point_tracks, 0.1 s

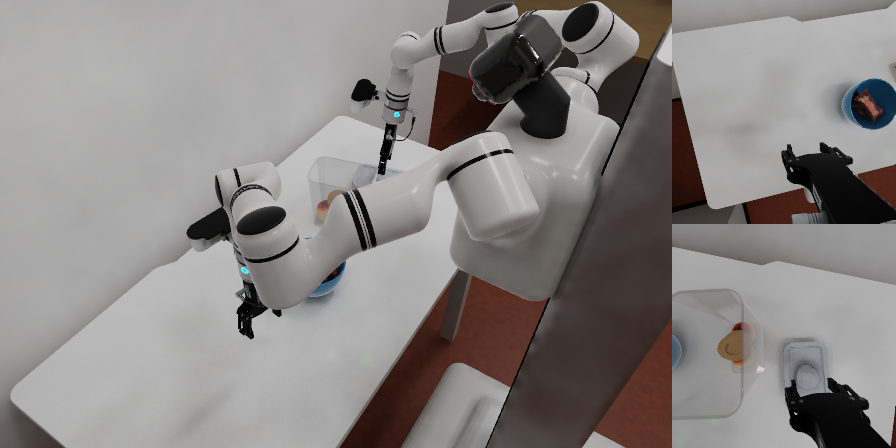R 130 -164 1483, -8 71 70, 29 -66 69, 61. L -136 180 1042, 0 72 69, 68 -50 53, 62. Camera 1006, 0 -72 -70
0: (391.8, 124.5, 1.399)
1: (381.5, 171.2, 1.455)
2: (388.6, 153.4, 1.511)
10: (256.5, 278.2, 0.959)
11: (279.0, 307.7, 1.063)
12: (246.0, 333.9, 1.020)

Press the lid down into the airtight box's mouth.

0: (391.4, 128.5, 1.406)
1: (381.1, 174.9, 1.463)
2: (388.3, 156.7, 1.519)
10: (256.4, 278.3, 0.959)
11: (279.0, 307.7, 1.063)
12: (245.9, 334.0, 1.020)
